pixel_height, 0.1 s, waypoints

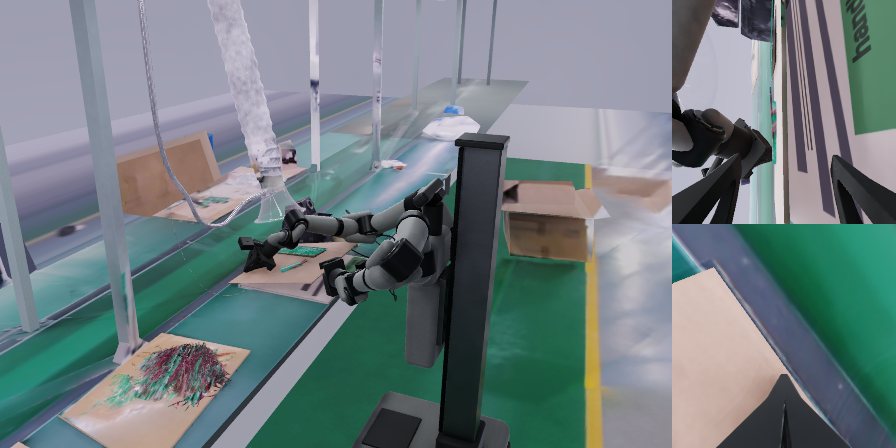R -293 812 1787, -70 71 3, -38 -41 83, 0. L -34 768 1670, -43 21 88, 23 97 -12, 57. Base. Camera 830, 0 34 94, 100 0 0

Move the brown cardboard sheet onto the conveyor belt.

R249275000500500495500 L325272061500500502491 B500500500
